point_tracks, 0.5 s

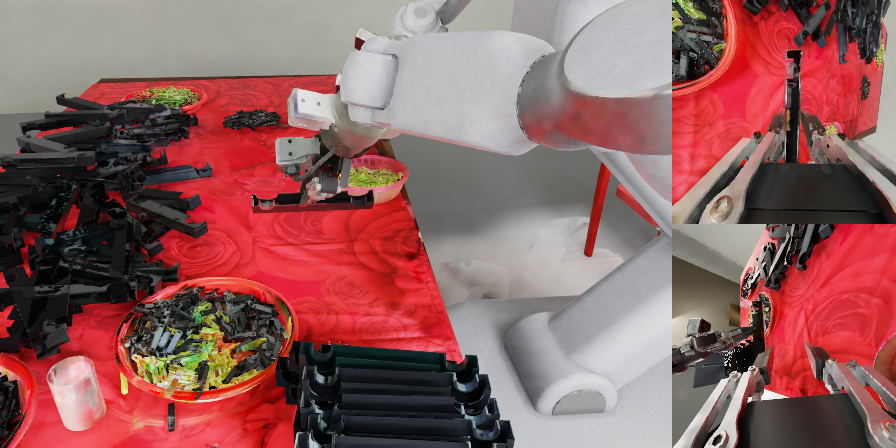R 12 -131 1014, -48 84 -24, -5 25 97, 47. L -52 -43 890, -36 41 84, -7 -91 41, 22. Camera 551, 0 -87 -50
0: (373.3, 100.2, 1.043)
1: (343.9, 145.2, 0.981)
2: (341.6, 158.9, 1.046)
10: (330.1, 159.3, 0.789)
11: (303.0, 185.6, 0.898)
12: (304.1, 208.8, 0.881)

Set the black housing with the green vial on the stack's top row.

0: (402.5, 86.8, 1.137)
1: (373.1, 136.2, 1.116)
2: (372.7, 139.6, 1.166)
10: (362.4, 176.5, 0.691)
11: (332.6, 231.9, 0.781)
12: (331.8, 242.5, 0.767)
